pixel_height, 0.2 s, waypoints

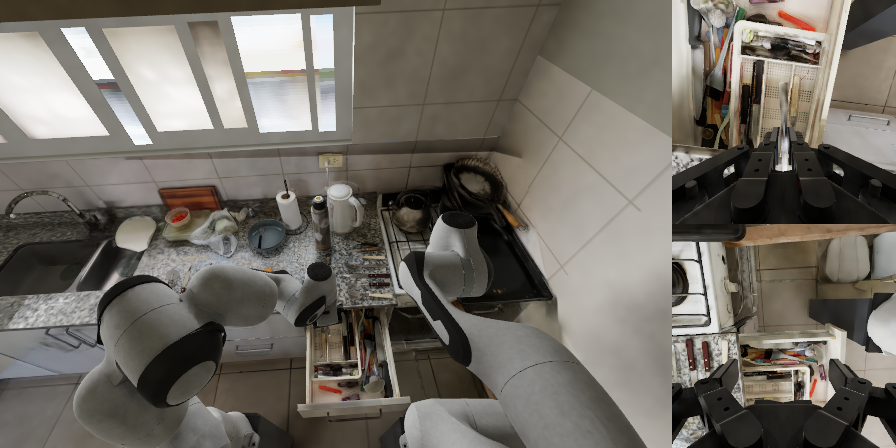R 257 769 388, 2 100 -4, 2 -4 -100, 85. L -59 976 412, 1 100 1, -98 1 -19, 8. Camera 1268, -2 75 67, 100 3 0

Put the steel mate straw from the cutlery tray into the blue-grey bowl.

R429297499500500500501 L317309300499503501492
